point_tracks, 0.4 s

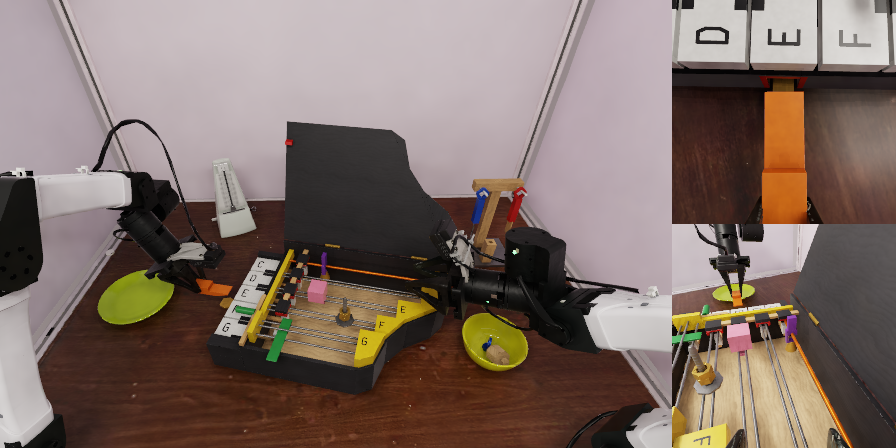R 140 93 623, -85 -7 52, 47 -55 70, 45. L -285 125 738, 48 76 44, -23 59 -77, 22. Camera 630, -1 -78 -62
0: (490.0, 288.4, 0.561)
1: (410.1, 289.5, 0.600)
2: (421.7, 265.4, 0.645)
10: (157.9, 241.7, 0.686)
11: (193.1, 291.7, 0.722)
12: (203.7, 277.2, 0.754)

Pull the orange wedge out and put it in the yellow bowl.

0: (489.9, 288.4, 0.561)
1: (410.0, 289.6, 0.600)
2: (421.7, 265.2, 0.645)
10: (150.4, 234.8, 0.673)
11: (190.2, 281.6, 0.719)
12: (195.5, 274.5, 0.734)
